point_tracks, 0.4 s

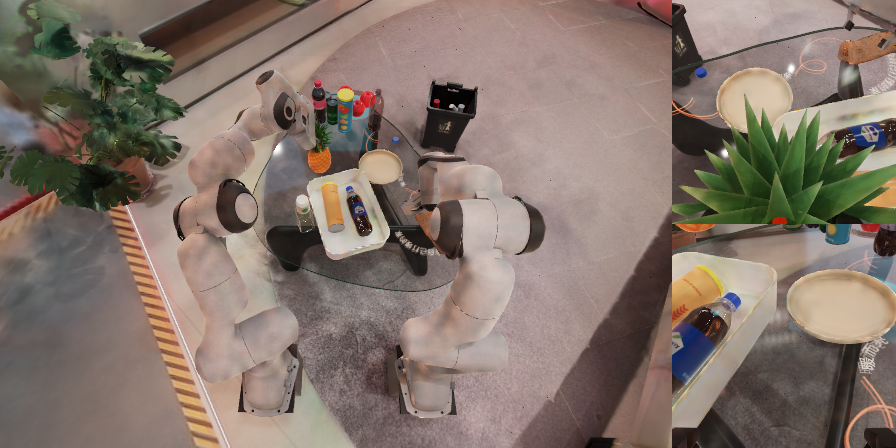R 290 -100 1325, -47 0 88, 74 -54 39, 77. L -69 -319 1264, 50 40 77, 6 87 -49, 45. Camera 1251, 0 -49 -87
0: (436.9, 194.8, 1.219)
1: (405.1, 204.0, 1.306)
2: (422.3, 190.6, 1.344)
10: (296.8, 112.4, 1.171)
11: (317.0, 140.9, 1.248)
12: (316.4, 127.3, 1.279)

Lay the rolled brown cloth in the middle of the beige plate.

0: (448.1, 203.7, 1.212)
1: (417.7, 211.9, 1.310)
2: (437.5, 200.0, 1.340)
10: (296.8, 112.4, 1.171)
11: (316.9, 140.1, 1.249)
12: (316.4, 127.9, 1.277)
